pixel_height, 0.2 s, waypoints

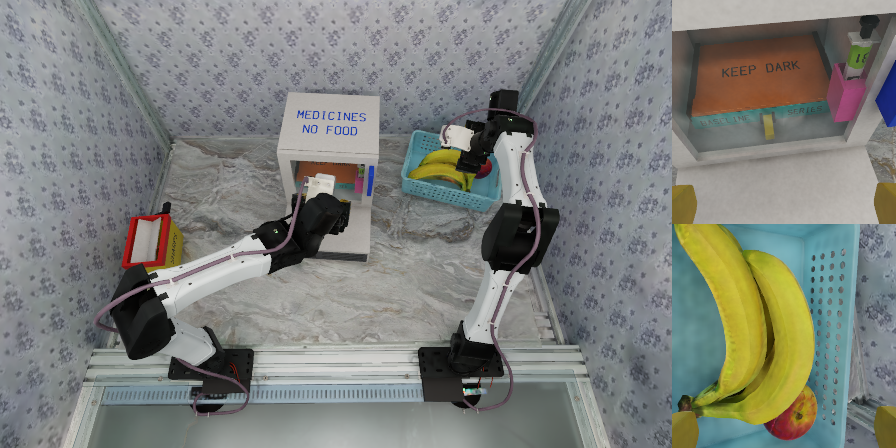R 346 767 679, -12 84 54, 21 -50 84, 74. L -29 726 484, 17 48 86, 98 -1 -19, 74. Camera 978, 0 86 50, 100 0 0

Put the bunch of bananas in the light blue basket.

R465151219500500501501 L324201252500500500501
